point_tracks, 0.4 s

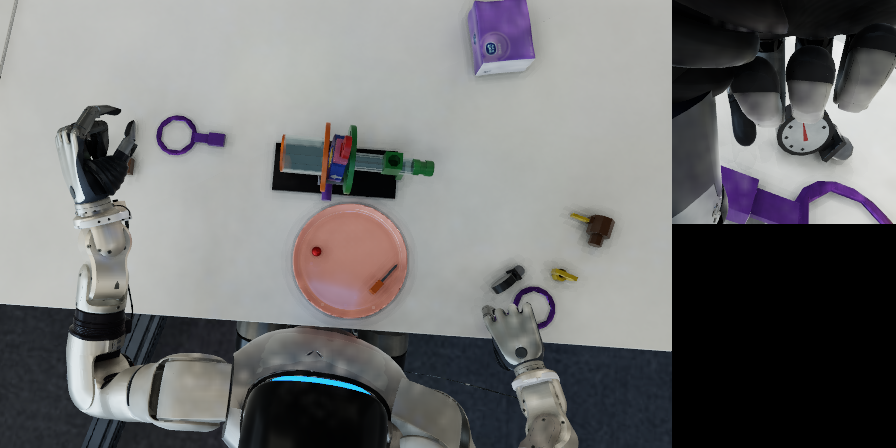R 268 166 856, 20 4 98, 34 93 -11, 37, tips -14 -72 126, -14 -122 125, -1 -82 78, 13 -84 74, 29 -88 66. L -264 -133 653, 71 -70 5, -59 -64 -49, 15, tips 22 76 131, 19 104 129, 20 80 83, 32 82 74, 44 86 63. Camera 899, 0 -12 -99
0: (508.2, 338.7, 0.739)
1: (493.1, 309.2, 0.859)
2: (506.0, 342.2, 0.853)
3: (-0.014, -0.072, 0.126)
4: (-0.014, -0.122, 0.125)
5: (-0.001, -0.082, 0.078)
6: (0.013, -0.084, 0.074)
7: (0.029, -0.088, 0.066)
10: (53.9, 184.9, 0.648)
11: (113.4, 107.4, 0.645)
12: (135.6, 128.0, 0.662)
13: (0.022, 0.076, 0.131)
14: (0.019, 0.104, 0.129)
15: (0.020, 0.080, 0.083)
16: (0.032, 0.082, 0.074)
17: (0.044, 0.086, 0.063)

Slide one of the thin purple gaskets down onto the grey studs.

0: (507.8, 336.2, 0.752)
1: (493.1, 307.4, 0.872)
2: (505.7, 338.7, 0.867)
6: (0.013, -0.084, 0.073)
10: (54.3, 184.9, 0.648)
11: (112.7, 106.4, 0.645)
12: (137.1, 129.1, 0.664)
13: (0.022, 0.077, 0.131)
14: (0.019, 0.103, 0.129)
15: (0.020, 0.080, 0.082)
